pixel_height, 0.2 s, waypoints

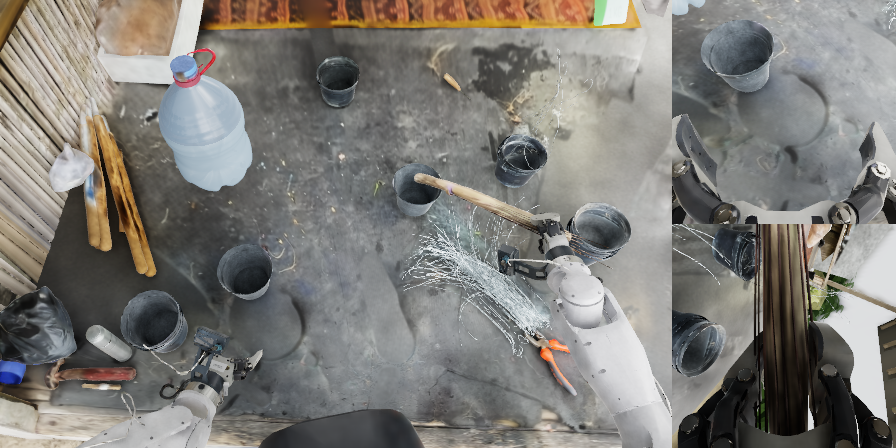R 458 993 527, 2 39 92, -24 -89 38, 29. L -241 1125 293, 30 42 86, 94 0 -33, 125. Camera 1352, -1 88 47, 100 1 0

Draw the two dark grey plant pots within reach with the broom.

R545215349500501502471 L237340227500500500501
